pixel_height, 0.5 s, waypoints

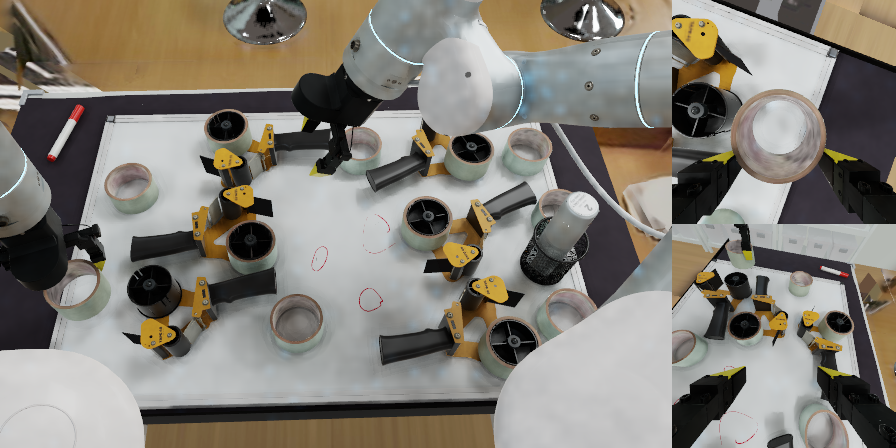R -41 718 571, -47 88 -2, -17 -7 98, 86. L -418 793 383, -1 100 -1, -93 -1 -36, 83. Camera 894, 0 86 51, 100 0 0

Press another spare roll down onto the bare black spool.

R310151175500500500501 L064261142501500500465
